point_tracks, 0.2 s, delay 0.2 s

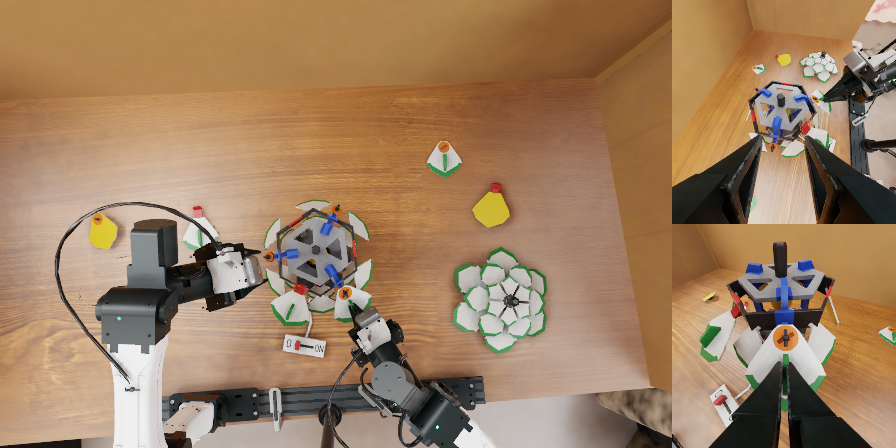R 40 171 903, -48 -68 55, 85 -51 11, 5. L -134 74 781, 73 -12 68, 27 96 -12, 44. Camera 1115, 1 -12 -99
0: (389.6, 363.5, 0.836)
1: (350.9, 314.9, 0.901)
2: (361.8, 308.1, 0.904)
10: (190.1, 282.3, 0.699)
11: (261.4, 285.7, 0.777)
12: (251.9, 249.3, 0.784)

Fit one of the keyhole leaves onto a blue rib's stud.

0: (412.4, 345.1, 0.841)
1: (363.7, 307.3, 0.904)
2: (370.7, 299.8, 0.906)
10: (190.1, 282.4, 0.699)
11: (261.4, 285.8, 0.777)
12: (252.0, 249.5, 0.784)
